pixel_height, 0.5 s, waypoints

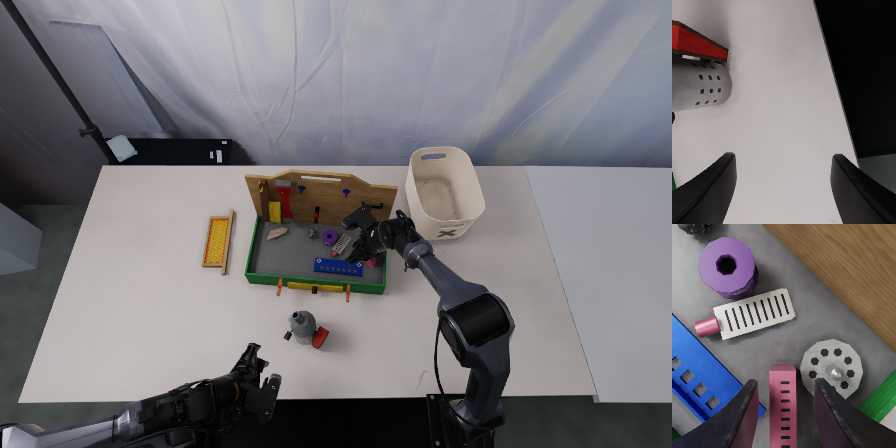R 91 891 417, -22 94 27, 77 0 63, 35. L -153 871 89, 27 93 26, -28 34 -90, 61. Camera 988, 2 88 48, 100 -2 0

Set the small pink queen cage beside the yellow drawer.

R361249081499500499501 L258379116500500501501
